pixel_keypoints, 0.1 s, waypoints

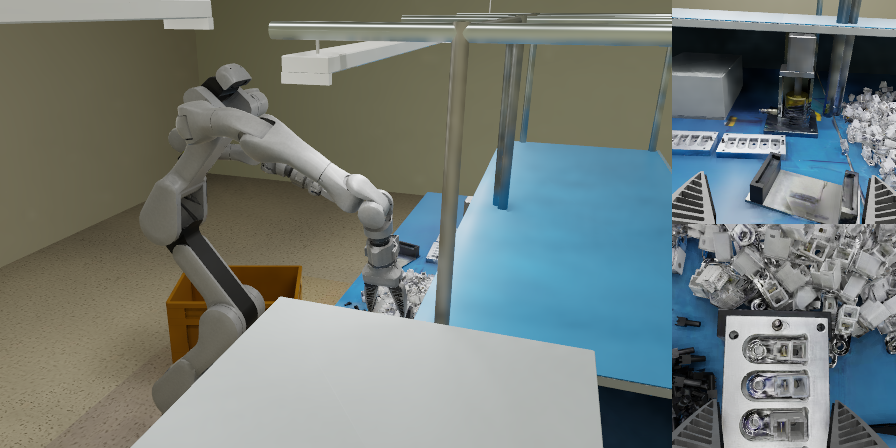R 141 241 1625, 13 84 53, 92 10 -38, 83. L 57 -85 2127, 87 45 -18, -34 30 -89, 119. Camera 848, 0 -94 -34

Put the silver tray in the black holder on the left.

R546559502535607500564614504
